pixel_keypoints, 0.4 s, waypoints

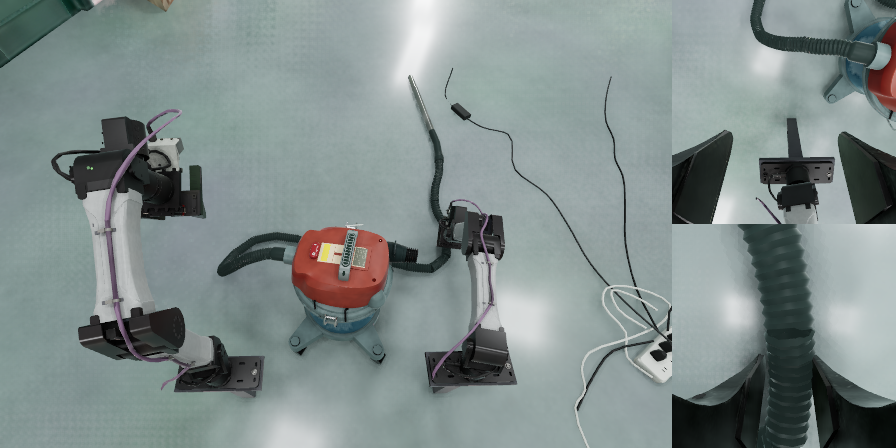R 442 80 1406, 16 4 99, 98 13 -16, 36. L -333 -24 757, 3 7 100, 100 -3 -3, 87. Camera 1260, -1 -53 -85

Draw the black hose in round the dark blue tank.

R616508395615511398622512399
